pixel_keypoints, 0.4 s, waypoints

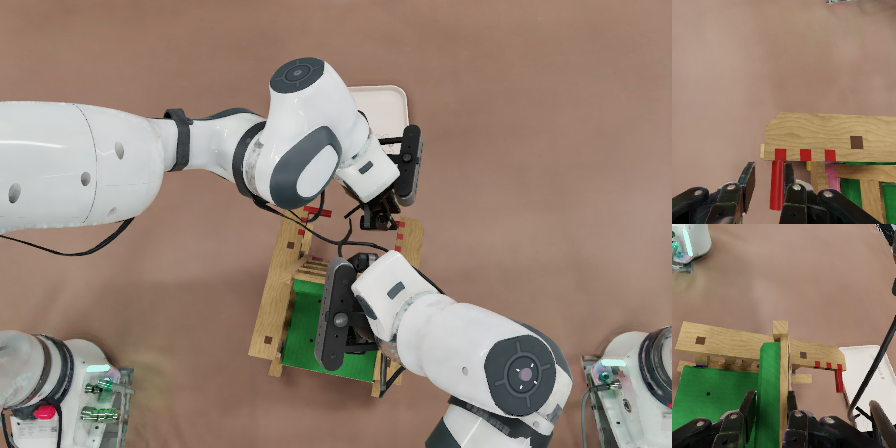R -1 94 755, -46 -10 88, 14 -99 -4, 26. L 92 -11 898, 40 48 78, -19 88 -44, 24. Camera 1034, -2 -35 -94

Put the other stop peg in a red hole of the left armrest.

R543628502499606501500586502 L516407453542488457546453458
